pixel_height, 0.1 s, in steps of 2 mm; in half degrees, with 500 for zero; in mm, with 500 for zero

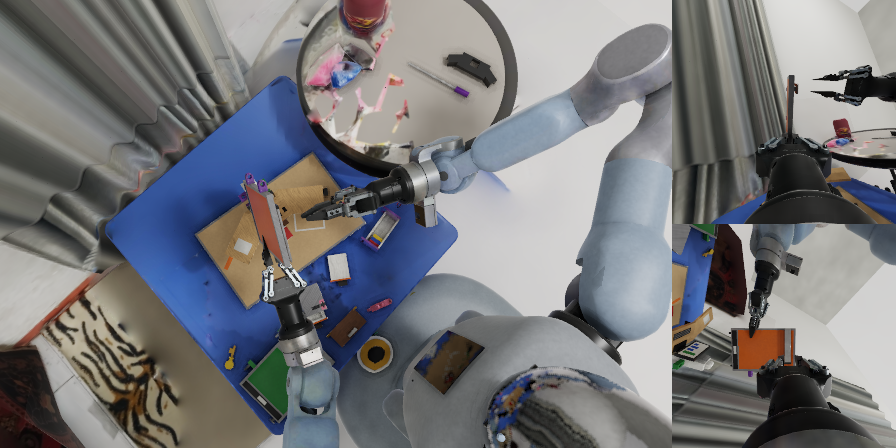R -43 911 155, -90 -25 -35, 37 -86 -34, 26. L -129 1010 128, -30 -20 93, 91 24 34, 10. Camera 1304, 0 99 15, 100 0 0

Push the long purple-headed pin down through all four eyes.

R310214197495500499501 L263243144498503499490
